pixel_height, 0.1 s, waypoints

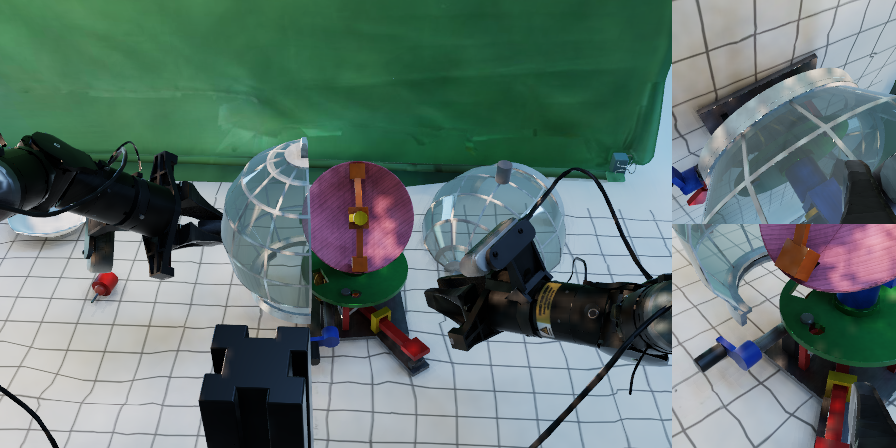R 119 588 582, -68 42 60, 66 0 75, 17. L -150 571 670, 61 67 41, -5 -49 87, 20. Camera 718, 0 64 77, 100 0 0

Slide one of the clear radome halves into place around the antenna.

R444292130500500500501 L210224153502499499480
